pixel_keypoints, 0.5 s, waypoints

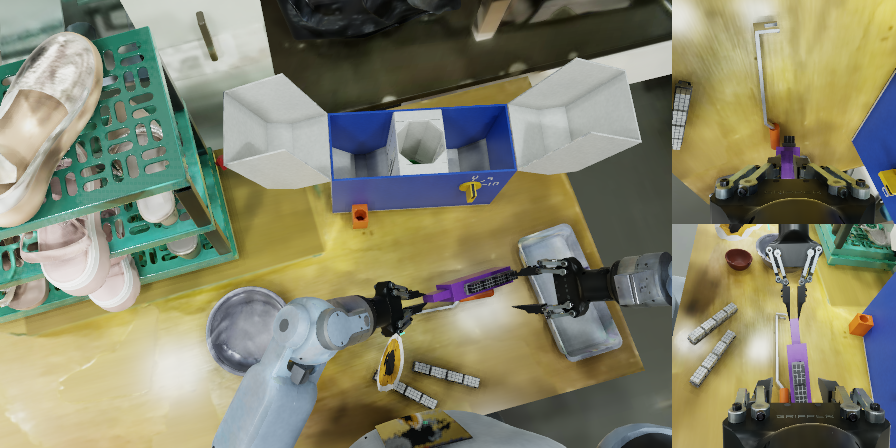R 304 114 994, -64 15 75, -15 -99 7, 50. L 155 136 1054, 66 -6 75, -16 -99 6, 14. Camera 1178, 0 -27 -96

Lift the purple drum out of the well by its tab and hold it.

R729596523668635521661570522 L548632499587606499588623499
